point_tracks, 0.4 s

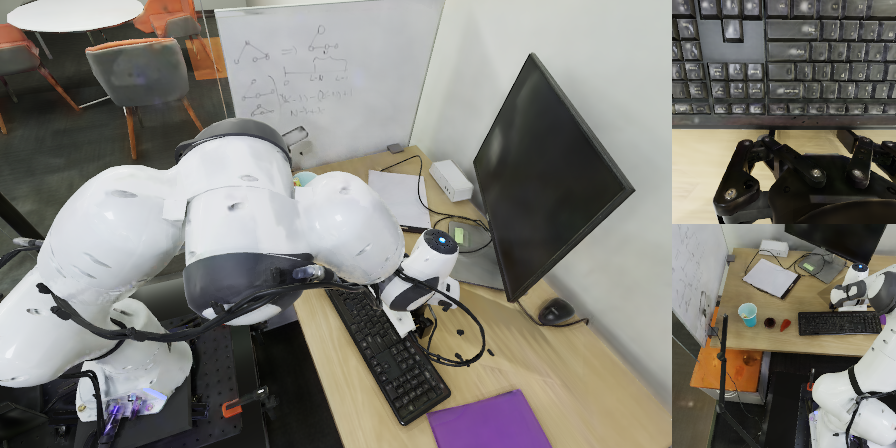R 180 259 875, -6 67 74, -46 -68 57, 88. Camera 821, 4 -67 -74
0: (413.6, 298.0, 0.787)
1: (414.9, 337.9, 0.845)
2: (391.7, 304.0, 0.906)

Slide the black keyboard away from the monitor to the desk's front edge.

0: (398.7, 306.9, 0.761)
1: (401.1, 347.8, 0.818)
2: (379.7, 311.4, 0.882)
